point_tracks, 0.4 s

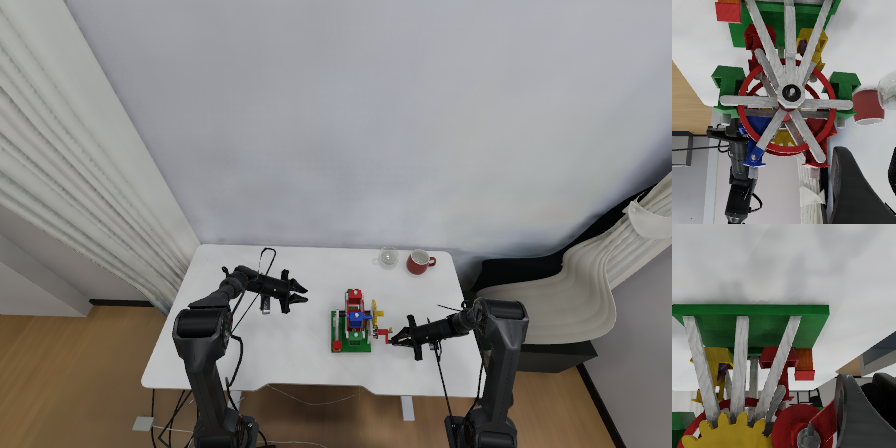R 208 408 986, -78 42 46, 2 76 -65, 12. L -108 237 944, 75 35 56, -13 -75 65, 23. Camera 1103, 2 -66 -75
0: (428.2, 333.2, 0.930)
1: (395.3, 336.9, 0.996)
2: (396.8, 346.5, 0.975)
10: (271.7, 287.1, 0.878)
11: (303.1, 289.6, 0.958)
12: (303.7, 301.5, 0.930)

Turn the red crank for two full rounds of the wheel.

0: (431.0, 331.6, 0.902)
1: (397.3, 337.2, 0.965)
2: (398.2, 343.2, 0.952)
10: (271.7, 287.0, 0.877)
11: (303.1, 289.4, 0.959)
12: (303.7, 301.6, 0.930)
